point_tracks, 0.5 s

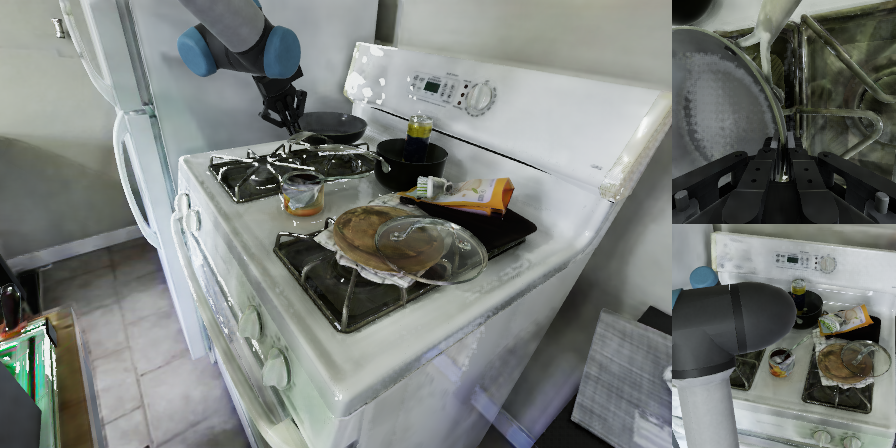R -105 -236 822, 29 67 68, -81 55 -20, 5. Camera 350, 5 -84 -54
0: (273.9, 83.6, 0.741)
1: (298.3, 127.3, 0.825)
2: (290.0, 132.2, 0.820)

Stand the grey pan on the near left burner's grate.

0: (225.3, 86.1, 0.689)
1: (255.7, 133.4, 0.771)
2: (248.3, 137.6, 0.767)
